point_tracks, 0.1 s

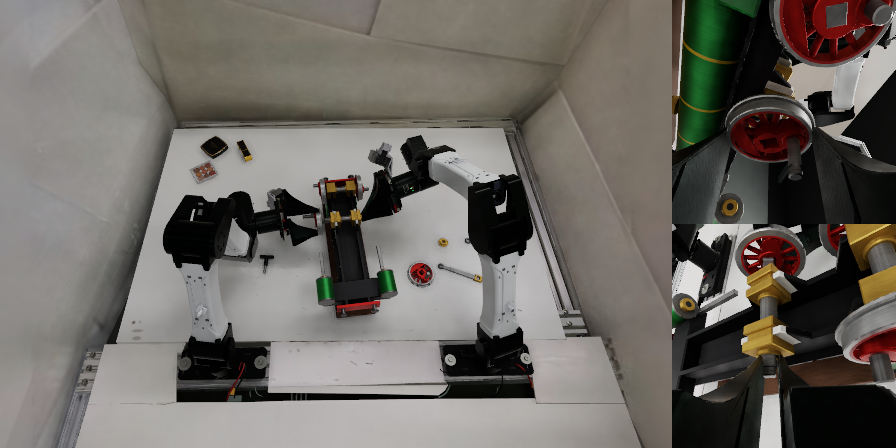R 75 -26 970, -94 35 5, -11 -40 91, 11. L -56 -7 972, 97 -18 16, -6 -80 -59, 66. Camera 953, 0 -51 -86
0: (410.3, 196.9, 0.964)
1: (366.7, 216.0, 0.956)
2: (364.5, 211.4, 0.984)
10: (266.7, 230.1, 0.953)
11: (312.3, 207.3, 0.947)
12: (315.3, 234.5, 0.998)

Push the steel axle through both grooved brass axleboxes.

0: (410.3, 196.9, 0.964)
1: (366.3, 215.2, 0.961)
2: (364.9, 212.2, 0.979)
10: (267.9, 229.6, 0.954)
11: (313.7, 209.1, 0.951)
12: (316.3, 231.8, 0.993)
